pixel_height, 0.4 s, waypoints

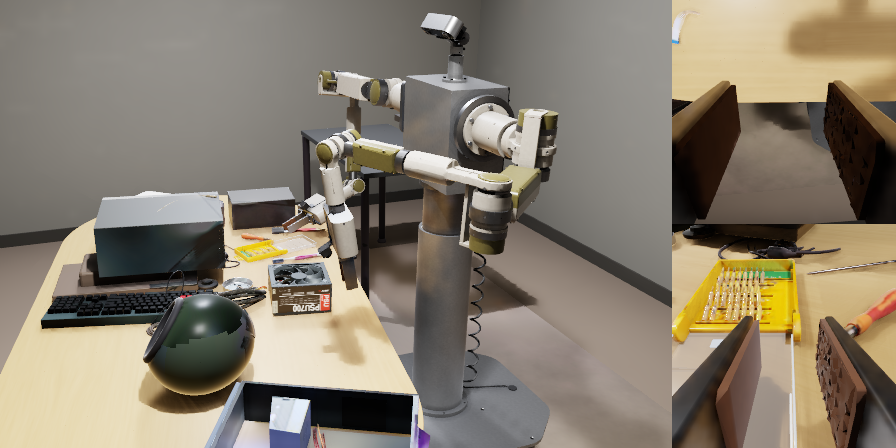R -159 835 2260, -79 33 -51, -54 0 84, 25. L 30 664 1458, 17 99 2, -17 1 98, 40. Camera 888, 0 34 94, 100 0 0

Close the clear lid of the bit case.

R285236022501499500486 L350279224500499500499
